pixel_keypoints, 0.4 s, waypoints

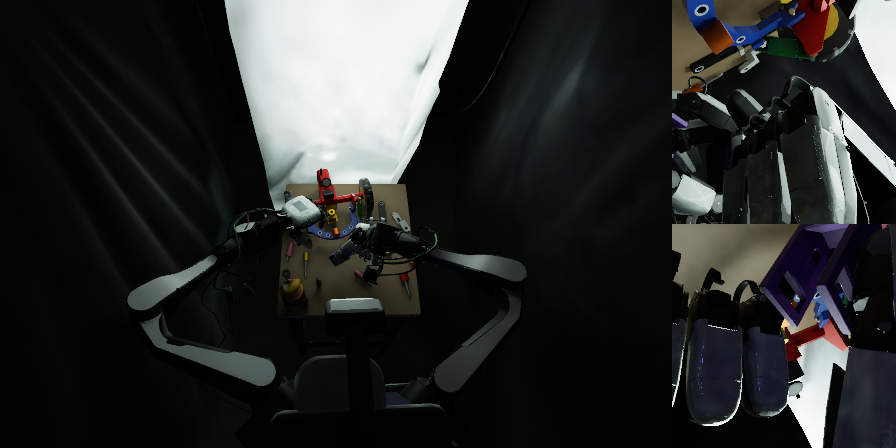R 17 96 1169, -92 11 38, -35 25 -90, 36, tips 49 101 62, 50 40 68, 27 74 -2, 39 71 -18, 48 69 -36. L -59 28 1166, 61 56 56, 54 -81 22, 45, tips 32 -114 65, 36 -37 73, 25 -74 9, 40 -72 -4, 57 -69 -15. Camera 1163, 1 -49 -87

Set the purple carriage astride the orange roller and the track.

R554554497515544477513544504r500500500l500500500 L471479486503505483496527474t500500500i500500500
